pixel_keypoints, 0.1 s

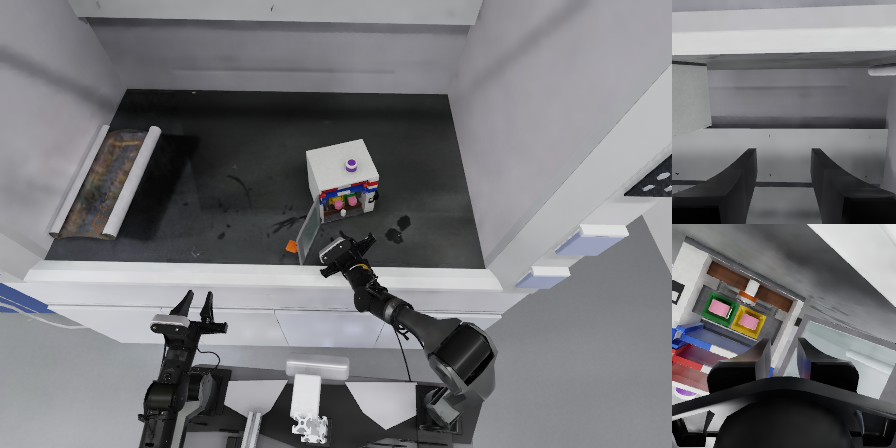R 8 40 984, -32 -57 75, -79 60 12, 23. L -323 173 867, 7 -78 62, -100 -7 2, 41. Camera 940, 1 -51 -86

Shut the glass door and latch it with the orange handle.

R516581480506522471492544481 L349683500351607500378610500
